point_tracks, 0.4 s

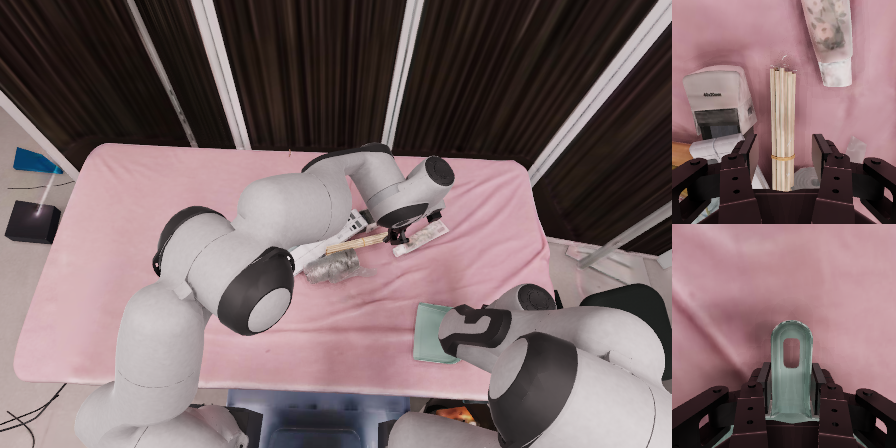R 355 288 1024, -2 46 89, -19 87 -45, 27. L 131 16 1093, -22 37 90, 31 90 -29, 40. Camera 1077, 2 -46 -89
0: (494.6, 327.5, 0.917)
1: (477.4, 329.4, 1.035)
2: (476.8, 348.2, 1.013)
10: (401.3, 212.4, 0.985)
11: (388.7, 240.4, 1.084)
12: (380.9, 219.9, 1.102)

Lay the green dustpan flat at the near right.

0: (494.6, 327.5, 0.917)
1: (477.2, 334.7, 1.029)
2: (477.0, 342.7, 1.019)
10: (404.0, 212.9, 0.994)
11: (390.3, 240.2, 1.093)
12: (382.6, 219.8, 1.110)
